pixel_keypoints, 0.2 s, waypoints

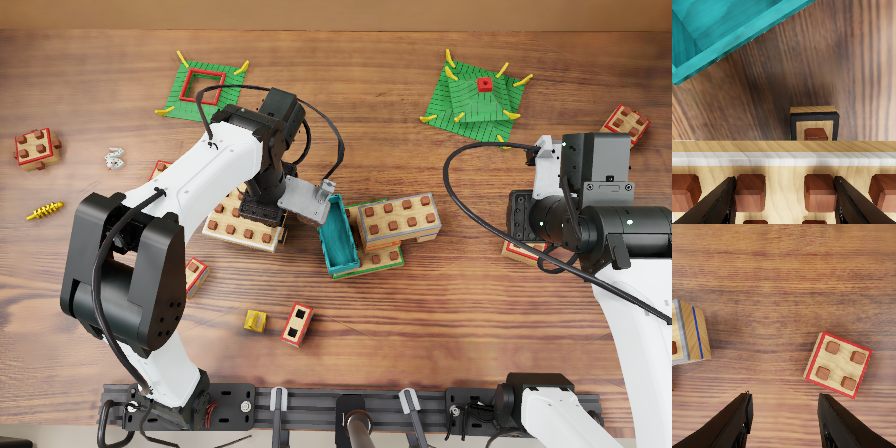R 269 -18 699, 0 -12 99, 100 0 0, 31. L -103 -22 832, 1 37 93, -25 90 -35, 45. Camera 837, -1 -36 -93

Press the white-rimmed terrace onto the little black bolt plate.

R726495501668481501707481501 L431438511439492519442477500
